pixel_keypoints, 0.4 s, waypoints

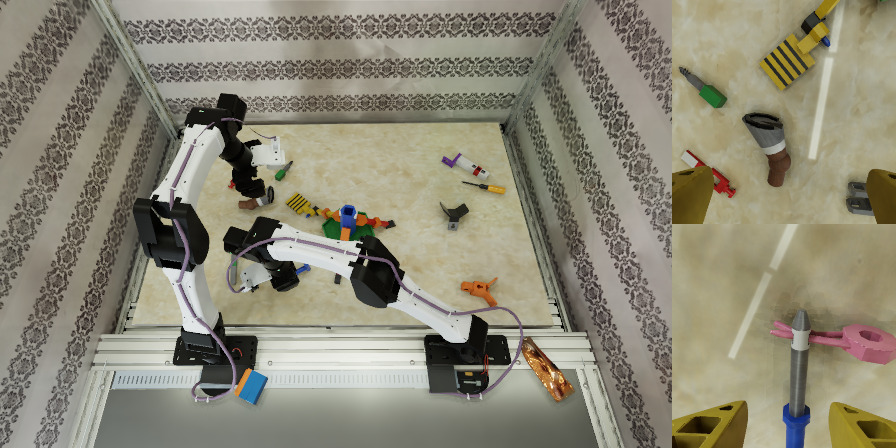R -131 132 976, 10 40 91, -43 -81 40, 42. L -198 -123 957, 29 33 90, 12 92 -38, 80. Camera 966, -2 -49 -87

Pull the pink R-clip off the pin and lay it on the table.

R442557529454590530446564524 L400395500425457498423403501
